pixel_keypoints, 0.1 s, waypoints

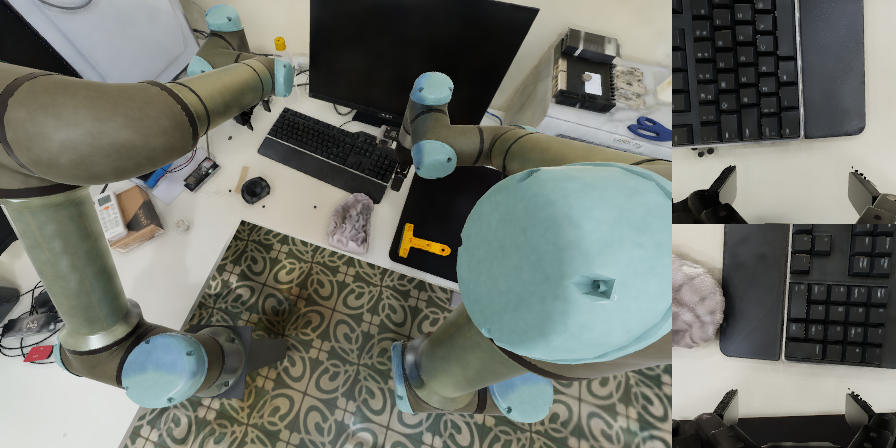R 189 -138 810, 1 38 92, 39 -85 35, 87. L -253 -342 900, 0 39 92, -50 80 -33, 88. Camera 763, -1 -38 -92

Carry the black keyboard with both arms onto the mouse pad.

R571399523556459519568414522 L415308522415370517435334520
